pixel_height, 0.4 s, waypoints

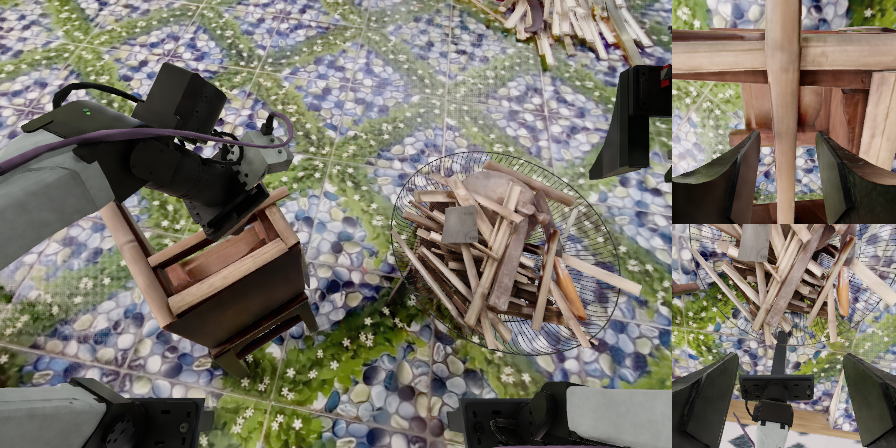R 362 322 251, 0 90 43, 100 2 -3, 87. L -155 473 269, 32 90 30, 53 9 -84, 45. Camera 986, 1 88 47, 100 -2 0

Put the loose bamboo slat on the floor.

L233216511500500500455
